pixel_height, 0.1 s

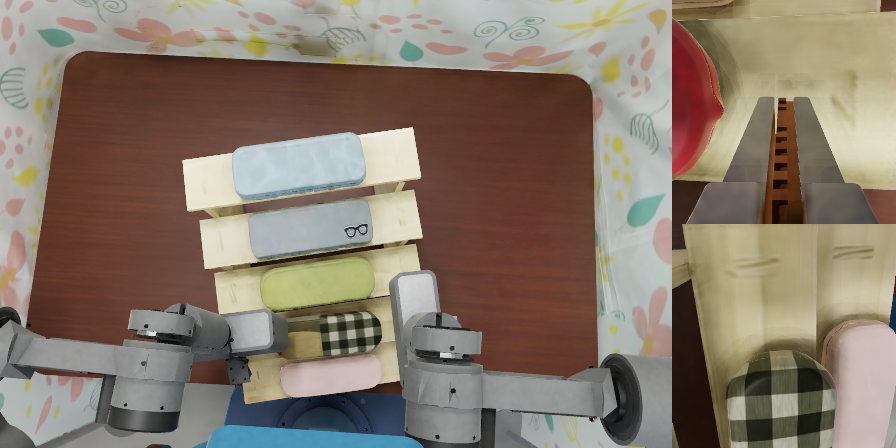R 97 736 -18, 2 100 0, 10 0 -99, 68. L -121 784 -36, 14 99 -10, -99 12 -12, 0. Camera 940, 0 98 17, 100 0 0

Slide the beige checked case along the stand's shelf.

R407330204500500500500 L255342147500500498500
